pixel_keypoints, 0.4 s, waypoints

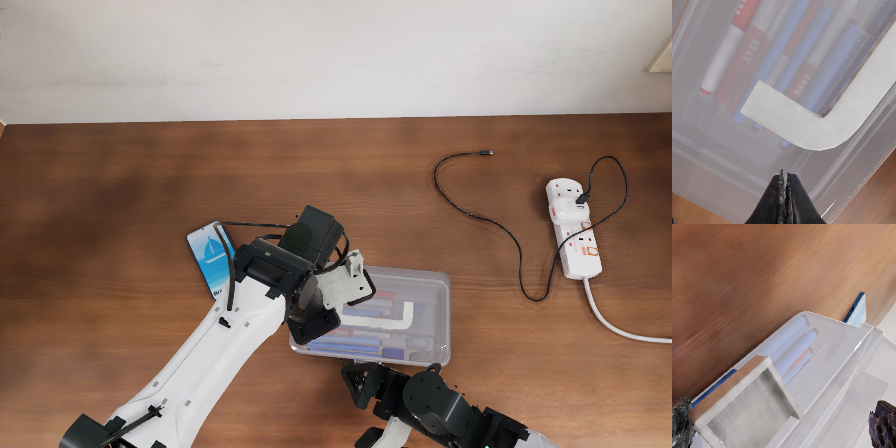R 47 247 776, -64 -14 75, -66 -41 -64, 84. L -30 141 756, 17 36 92, 42 81 -40, 0. Camera 878, -2 -45 -89

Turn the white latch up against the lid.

R577786436542730447503704447 L465611518485648514480631514
